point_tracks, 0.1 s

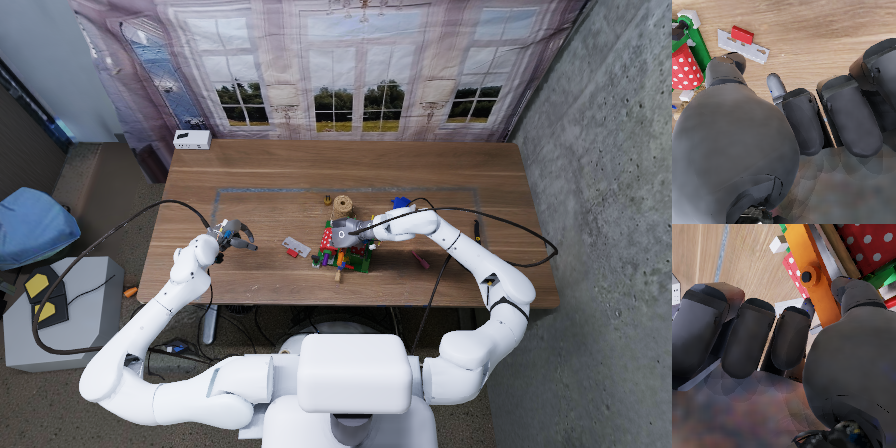R 32 55 1314, 8 -2 100, 97 22 -7, 20, tips -63 -146 232, -60 -173 232, -26 -135 139, -12 -143 129, 5 -151 122. L -264 66 1278, 40 59 70, -44 -55 71, 26, tips -68 150 218, -68 185 218, -32 147 125, -13 153 117, 9 153 118. Camera 1335, 1 -48 -88
0: (343.2, 243.2, 1.195)
1: (339.7, 239.3, 1.316)
2: (351.4, 242.0, 1.313)
3: (-0.063, -0.146, 0.232)
4: (-0.060, -0.173, 0.232)
5: (-0.026, -0.135, 0.139)
6: (-0.012, -0.143, 0.129)
7: (0.005, -0.151, 0.122)
10: (231.8, 222.4, 1.193)
11: (251.4, 240.4, 1.294)
12: (255.7, 249.0, 1.261)
13: (-0.068, 0.150, 0.218)
14: (-0.068, 0.185, 0.218)
15: (-0.032, 0.147, 0.125)
16: (-0.013, 0.153, 0.117)
17: (0.009, 0.153, 0.118)

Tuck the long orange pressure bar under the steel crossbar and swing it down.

0: (343.9, 243.1, 1.198)
1: (342.8, 239.9, 1.319)
2: (348.7, 241.3, 1.317)
6: (-0.012, -0.144, 0.129)
10: (231.8, 222.4, 1.193)
11: (251.3, 240.3, 1.295)
12: (255.7, 249.1, 1.261)
14: (-0.067, 0.184, 0.218)
